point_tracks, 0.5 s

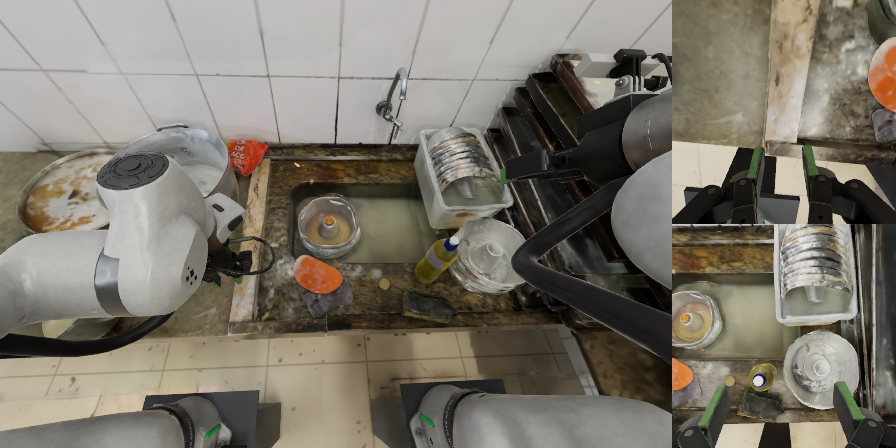R 311 -76 440, -7 3 100, 100 -3 7, 91. L -231 117 585, -5 52 86, 98 -15 14, 39. Camera 864, 5 -51 -86
0: (609.8, 156.0, 0.320)
1: (497.0, 177.0, 0.436)
2: (562.6, 176.0, 0.443)
10: (207.9, 255.4, 0.482)
11: (241.9, 276.6, 0.589)
12: (213.3, 281.4, 0.581)

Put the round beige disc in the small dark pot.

10: (254.6, 254.3, 0.504)
11: (279.8, 275.3, 0.611)
12: (252.3, 279.1, 0.603)
